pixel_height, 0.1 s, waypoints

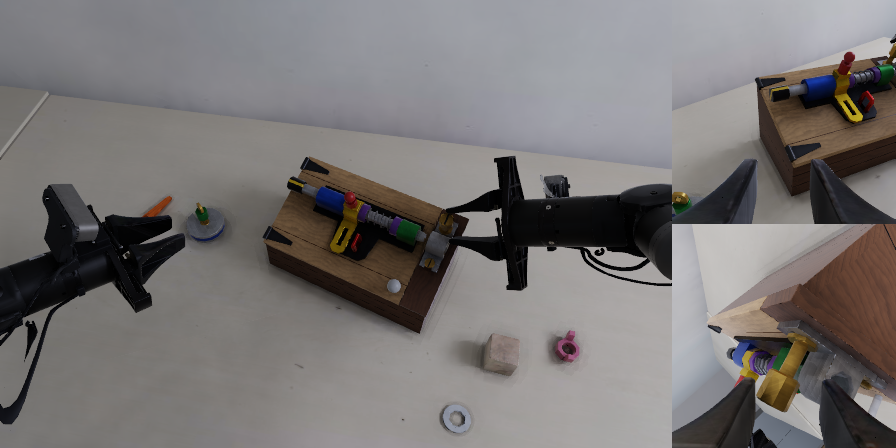R 164 547 407, -75 55 38, 13 67 -73, 33. L -210 523 374, 76 24 61, 62 1 -78, 29. Camera 697, 0 80 60, 100 0 0

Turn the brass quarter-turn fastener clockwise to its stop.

R457222159512486491501 L168234174499499500500
